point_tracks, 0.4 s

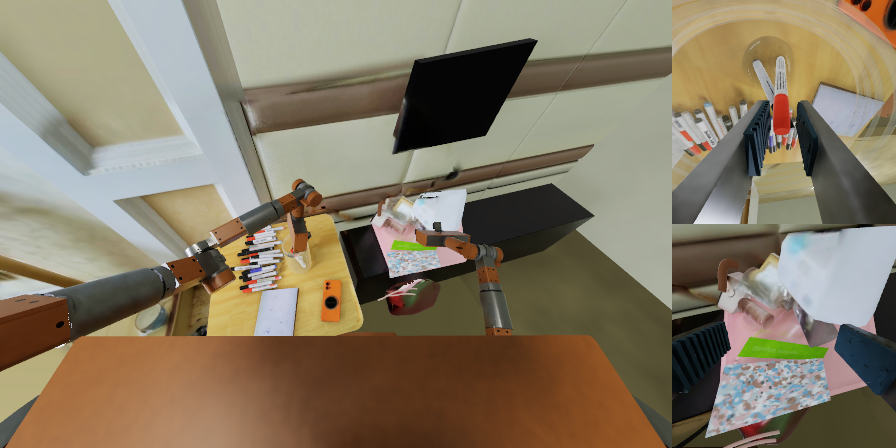R 390 35 920, 0 -15 99, 100 2 0, 88. L -159 96 854, -17 73 66, 29 68 -67, 20. Base. Camera 883, 1 -62 -79
0: (442.1, 238.7, 0.801)
1: (415.7, 232.2, 0.920)
2: (441.3, 232.6, 0.920)
10: (296.9, 226.5, 0.774)
11: (296.3, 252.6, 0.840)
12: (294.6, 244.8, 0.867)
base: (0.000, 0.000, 0.000)

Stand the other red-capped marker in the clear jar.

10: (296.5, 221.9, 0.752)
11: (295.9, 249.1, 0.818)
12: (294.2, 241.3, 0.845)
